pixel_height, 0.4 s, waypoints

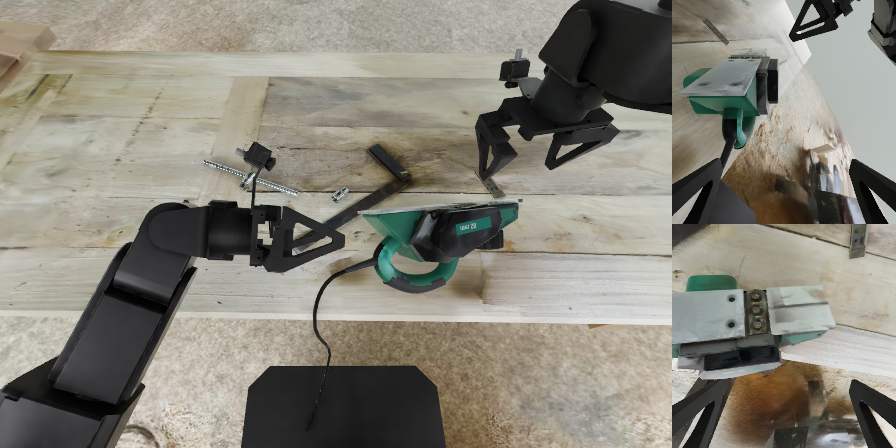R 257 321 278, 2 99 -10, 98 0 19, 99. L -13 339 177, 97 24 7, 24 -81 -54, 99. Base. Camera 547, 0 87 50, 100 0 0

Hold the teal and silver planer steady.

R519166225500500500500 L325236207 B519505500
